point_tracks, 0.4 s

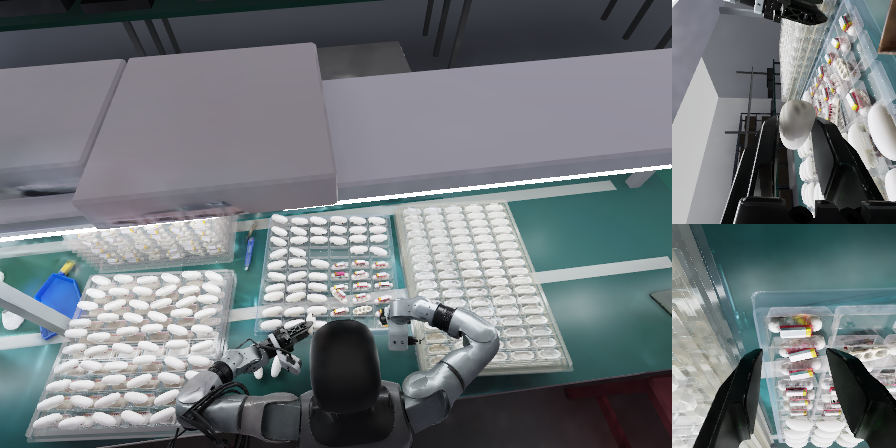R 164 280 1021, 2 41 91, -100 -3 4, 46. L -71 277 950, 85 -37 38, -5 66 75, 22. Camera 1079, -3 -57 -82
0: (398.2, 312.8, 0.912)
1: (403.9, 320.9, 1.020)
2: (381.0, 319.9, 1.023)
10: (268.7, 348.9, 0.905)
11: (309.7, 330.1, 0.966)
12: (309.6, 323.2, 0.934)

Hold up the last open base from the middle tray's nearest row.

0: (394.8, 313.0, 0.921)
1: (400.5, 318.8, 1.031)
2: (378.0, 319.3, 1.032)
10: (268.6, 348.8, 0.905)
11: (309.6, 329.6, 0.964)
12: (309.5, 323.7, 0.937)
